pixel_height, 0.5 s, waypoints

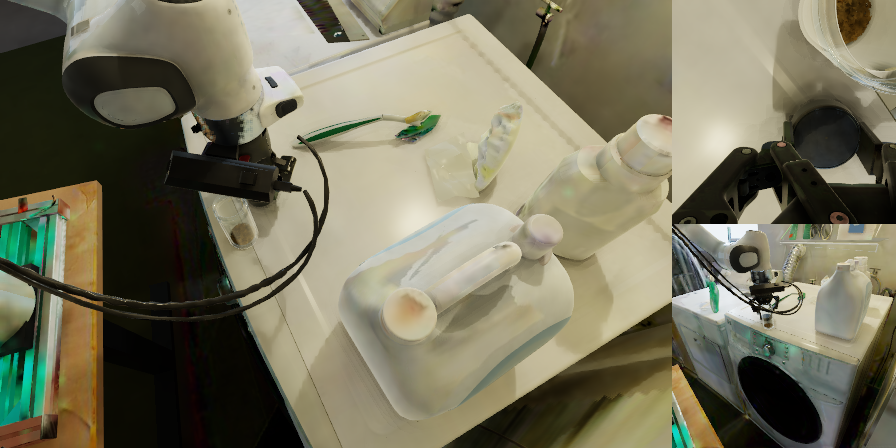R -127 527 332, 1 100 0, -97 1 22, 49. Camera 542, 0 89 45, 100 0 0

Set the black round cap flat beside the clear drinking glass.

R261190015500501501519
